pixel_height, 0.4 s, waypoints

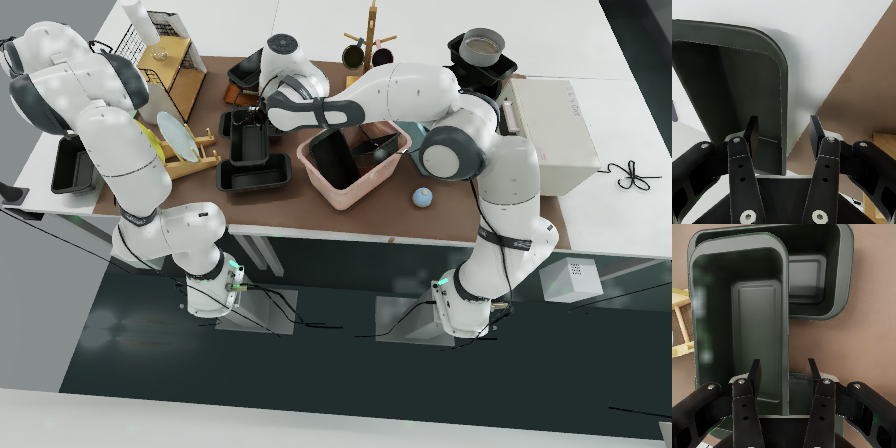R -216 799 712, -30 94 14, 95 29 10, 46. L -843 862 719, -19 90 -39, 93 29 21, 49. Camera 951, 1 91 42, 100 -1 0

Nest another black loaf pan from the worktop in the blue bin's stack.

R267135104500500500501 L091138089
